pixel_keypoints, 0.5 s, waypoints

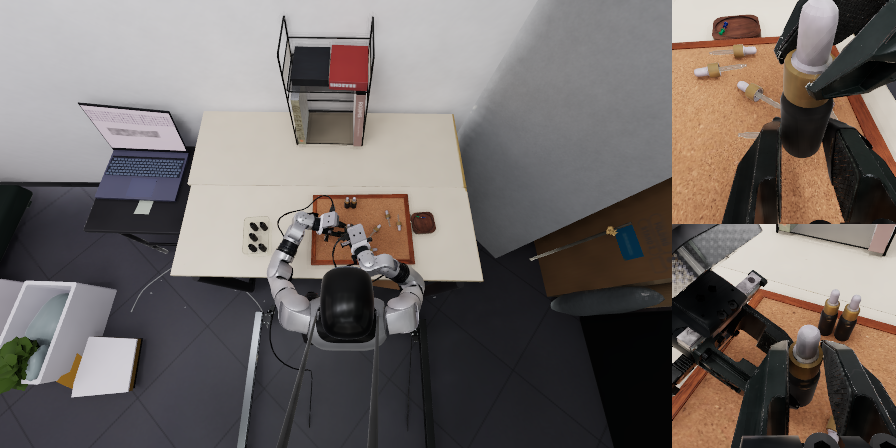R 45 13 950, -33 -67 66, 93 -36 9, 19. L 41 26 994, 93 21 31, -10 93 -36, 22. Camera 1045, -1 -36 -93

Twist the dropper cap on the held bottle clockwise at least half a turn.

R526544503505511502521502504 L480501500511515504512507496
